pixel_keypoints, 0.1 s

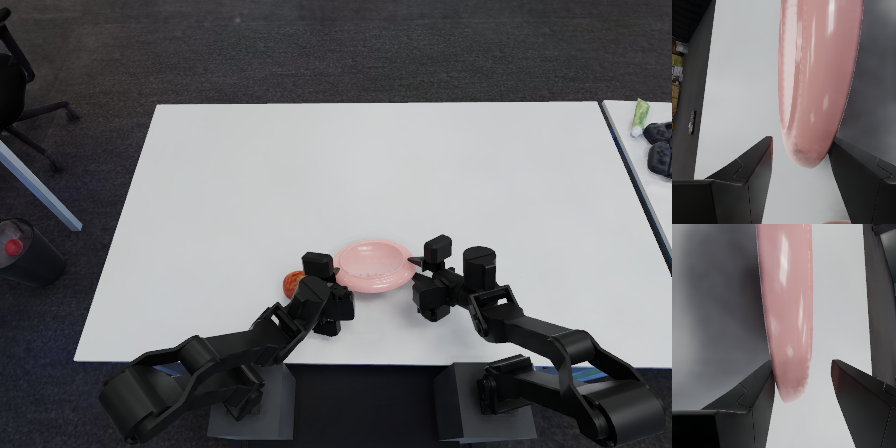R 171 96 893, -59 -27 76, -9 -91 -40, 33. L 0 119 886, 43 -39 81, 10 92 38, 33. Camera 923, -2 -49 -87

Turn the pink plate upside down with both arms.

R617597502576587509572553503 L477624503501602509504567504
